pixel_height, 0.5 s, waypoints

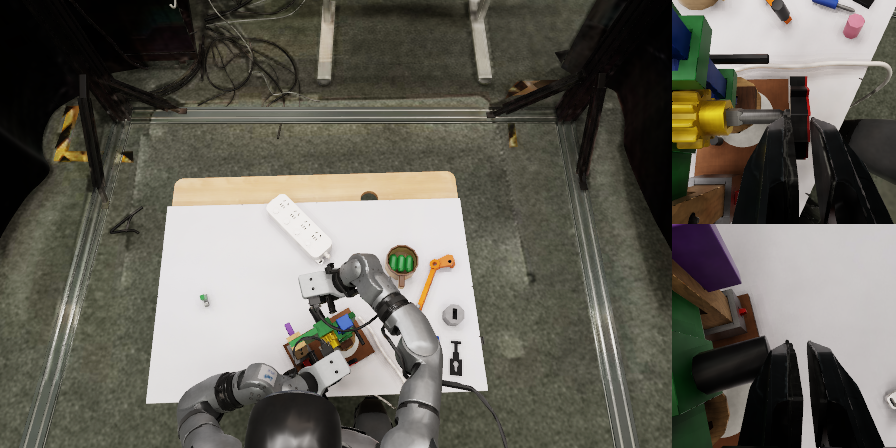R -60 1028 248, -62 77 -16, -26 0 97, 7. L 4 1014 99, 61 71 35, 49 1 -87, 10. Camera 1196, -1 92 38, 100 1 0

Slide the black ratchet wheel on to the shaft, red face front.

R312299168500500500501 L336359182502498501490
